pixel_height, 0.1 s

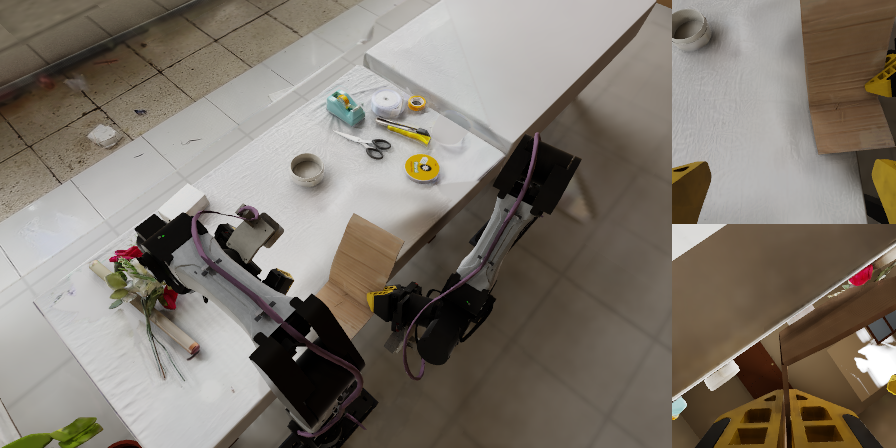R 73 874 383, -85 32 42, -52 -54 -66, 2. L -125 713 382, 50 71 50, 72 -1 -70, 94. Camera 915, 0 84 54, 100 0 0

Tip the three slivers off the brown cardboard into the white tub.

R375279080482503517498 L266260202
